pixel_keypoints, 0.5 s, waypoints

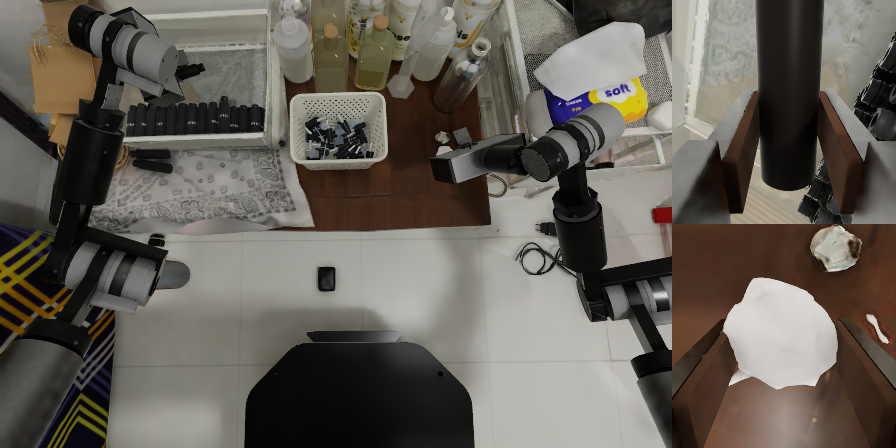R 239 -144 771, -13 -20 97, 94 -34 5, 37. L -338 -313 758, -5 -20 98, 33 92 21, 22. Base. Camera 816, 0 -15 -99

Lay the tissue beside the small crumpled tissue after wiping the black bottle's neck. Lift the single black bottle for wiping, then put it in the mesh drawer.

R637397508607402510614398507 L317259515344287510341273516 B500500500
